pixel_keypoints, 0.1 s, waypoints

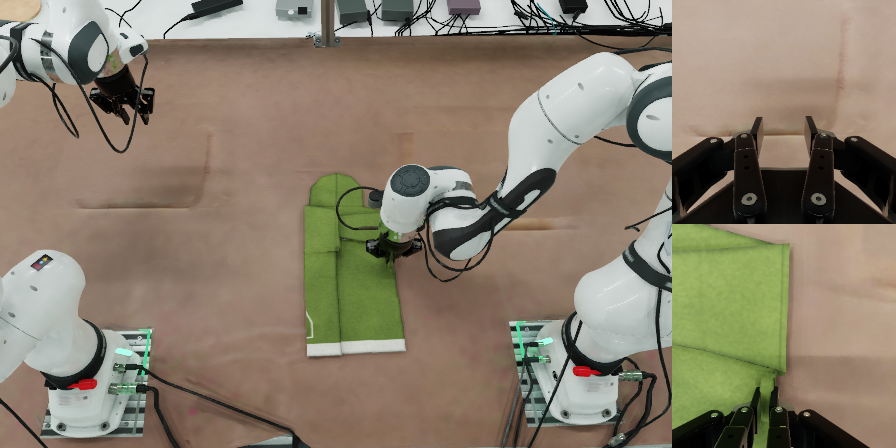R 133 83 1203, -1 44 90, 100 -2 2, 11. L -465 -244 1143, -1 46 89, 100 1 0, 42. Camera 1125, 1 -45 -89

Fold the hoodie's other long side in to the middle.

R564514482553546483562546483 L281289500317344500286344500
